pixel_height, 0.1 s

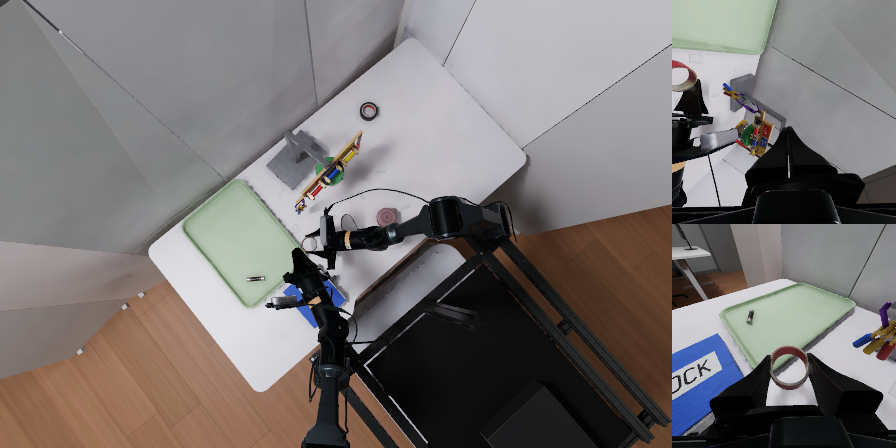R -81 1215 105, -89 45 -3, -3 1 100, 44. L -101 1010 63, -43 27 86, -56 -83 -2, 0. Camera 1284, 0 99 14, 100 0 0

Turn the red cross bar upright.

R301249064501496498456 L297253274500500500500
